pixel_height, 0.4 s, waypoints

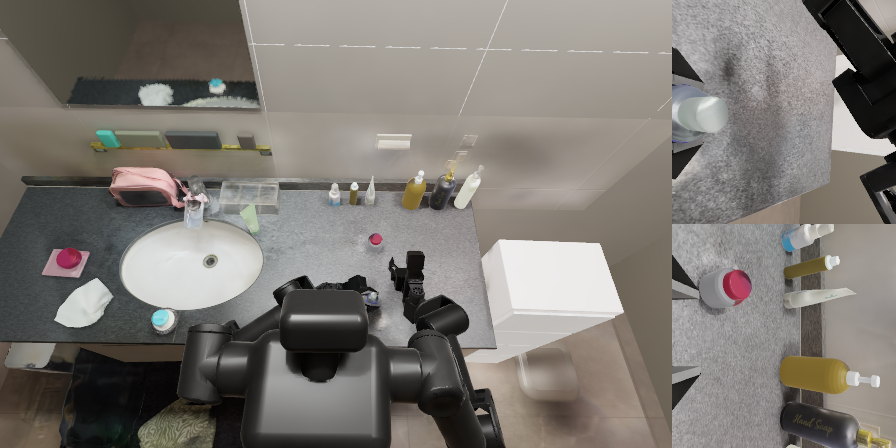R 237 1096 471, 0 54 84, 100 0 0, 51. L 148 1170 365, 83 55 7, 8 1 -100, 35. Camera 1235, 2 87 48, 100 -2 0

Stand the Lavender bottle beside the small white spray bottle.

R403262139500500500499 L356250060507450502488
